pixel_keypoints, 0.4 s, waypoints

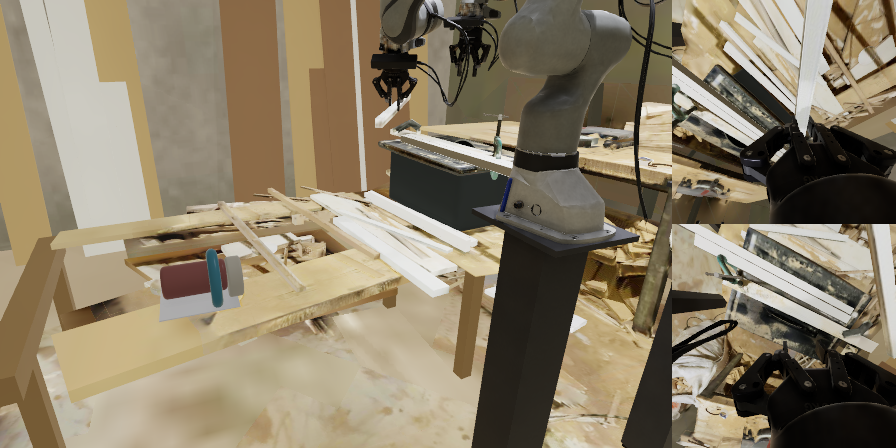R 455 -522 1482, 0 93 37, -76 -24 61, 51. L 181 -364 1321, 6 80 60, -97 -9 23, 20. Camera 723, 0 -93 -37

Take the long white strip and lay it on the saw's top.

R634220500639277502621276498 L592249538589307534595307533
